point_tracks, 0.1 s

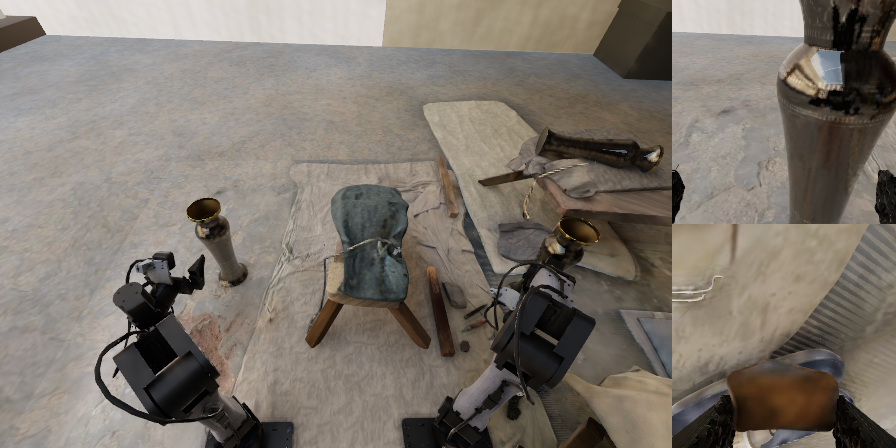R 510 295 828, 21 73 65, 84 -47 25, 48. L -405 92 810, 12 -71 69, 99 7 -10, 93. Camera 870, 0 -68 -73
0: (530.7, 307.2, 0.750)
1: (513.1, 338.4, 0.819)
2: (530.3, 324.4, 0.836)
10: (161.9, 297.5, 0.727)
11: (205.2, 259.9, 0.805)
12: (165.6, 256.5, 0.816)

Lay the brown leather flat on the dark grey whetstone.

0: (523.1, 294.1, 0.752)
1: (510.2, 321.7, 0.828)
2: (515.0, 315.6, 0.838)
10: (161.9, 297.4, 0.727)
11: (205.3, 259.9, 0.804)
12: (165.5, 256.4, 0.816)
